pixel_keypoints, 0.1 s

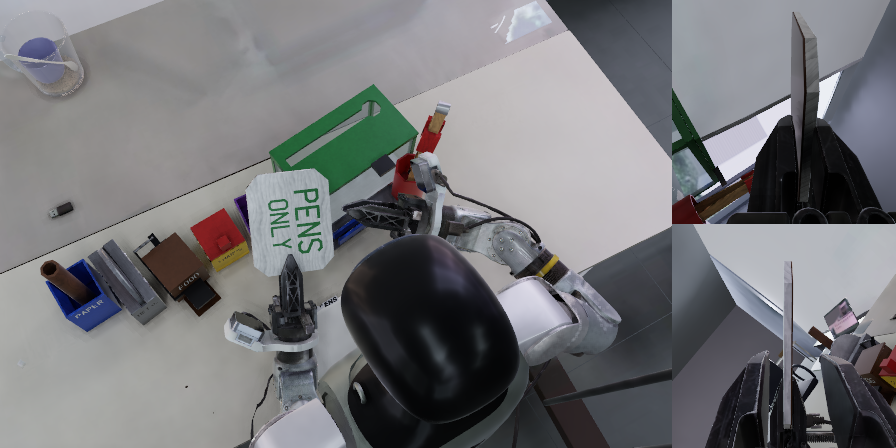R 22 -14 841, -96 -13 -24, -20 -23 95, 27. L -60 50 836, -3 -97 -24, 21 23 -95, 6. Camera 968, 0 -38 -92

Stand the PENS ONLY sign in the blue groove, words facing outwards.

R601503499520492501513481496 L457686500455561503452554497
